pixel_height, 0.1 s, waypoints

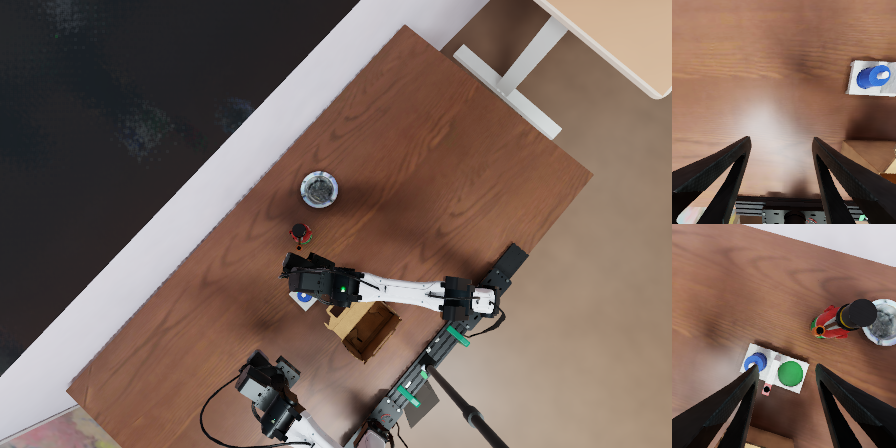R -95 1178 29, -44 88 20, 41 0 91, 59. L -170 1162 -236, -19 97 16, 67 1 74, 61. Camera 1345, -1 99 13, 100 1 0

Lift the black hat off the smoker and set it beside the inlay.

R308260187503496508501 L276372183500500499499
